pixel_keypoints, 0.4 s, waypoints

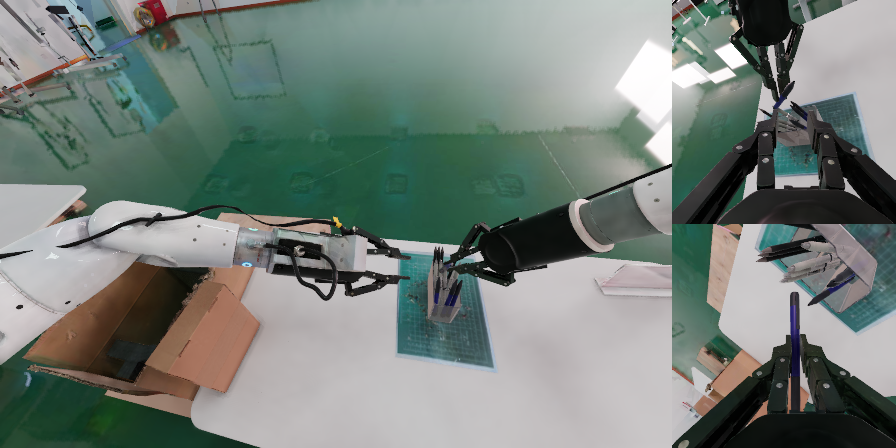R 240 85 531, -35 35 87, 35 91 -23, 9. L 123 80 471, 93 17 32, -9 97 -25, 31. Camera 707, -12 -65 -75

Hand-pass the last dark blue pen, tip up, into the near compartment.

R655540492599556485602570488 L500556498562589493563542490
